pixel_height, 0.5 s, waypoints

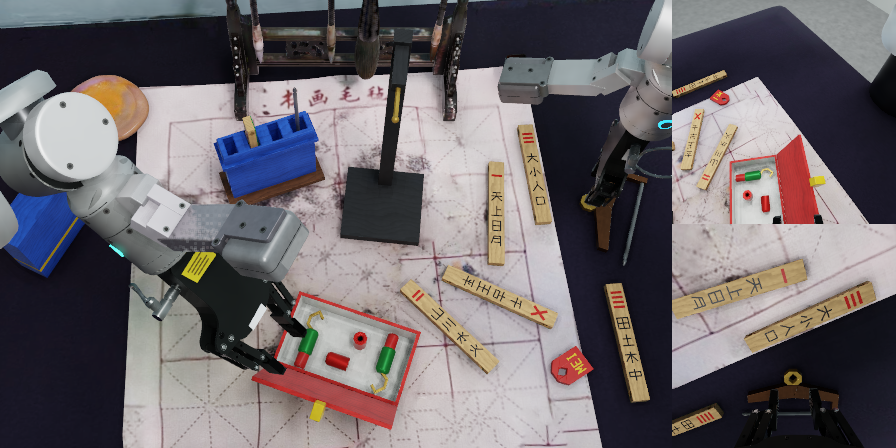R 295 762 395, 0 100 -1, 34 1 94, 28. L -49 663 183, 59 72 -37, -43 -10 -90, 31. Camera 808, 0 91 41, 100 0 0

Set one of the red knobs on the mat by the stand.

R599184047500500500501 L296319128542552514499
